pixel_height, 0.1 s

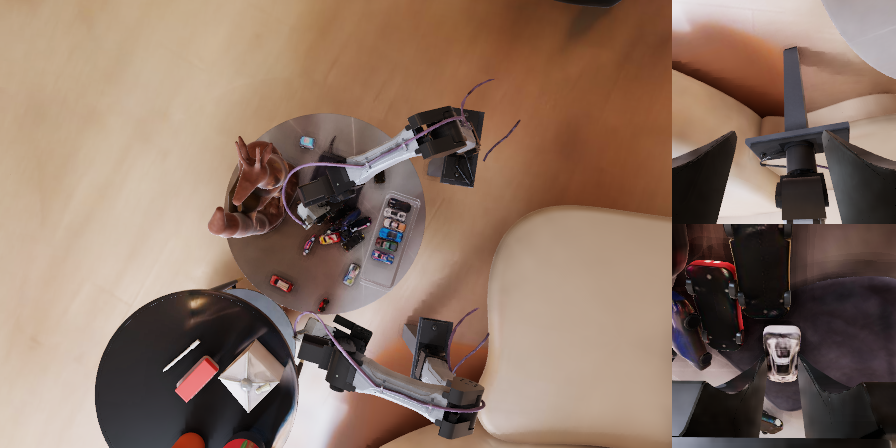R -4 1267 145, -12 98 -14, -67 2 74, 27. L 38 1159 -273, 2 100 0, 43 0 90, 78. Camera 1290, -1 100 4, 100 1 0

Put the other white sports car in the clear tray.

R340193025499500501473 L356347130500500500501
